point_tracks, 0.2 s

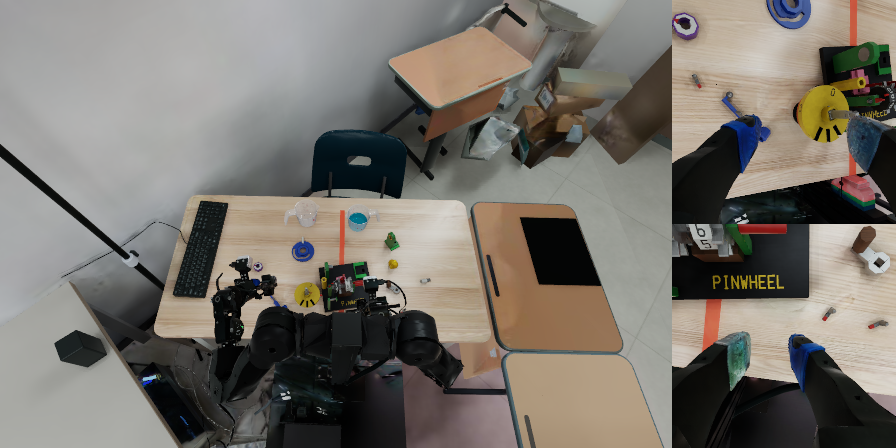R 108 261 1147, -5 5 100, 99 -11 5, 24. L -220 180 1112, 34 -11 93, 92 -17 -36, 55. Camera 1268, 2 -50 -87
0: (374.8, 310.9, 1.028)
1: (362.3, 304.5, 1.146)
2: (375.6, 302.9, 1.149)
10: (244.4, 291.6, 1.000)
11: (276.8, 279.3, 1.098)
12: (256.7, 281.9, 1.125)

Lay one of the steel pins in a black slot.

0: (383.9, 314.7, 1.026)
1: (373.1, 305.8, 1.147)
2: (386.4, 306.4, 1.145)
10: (244.4, 291.6, 1.000)
11: (276.9, 279.3, 1.098)
12: (256.6, 281.9, 1.125)
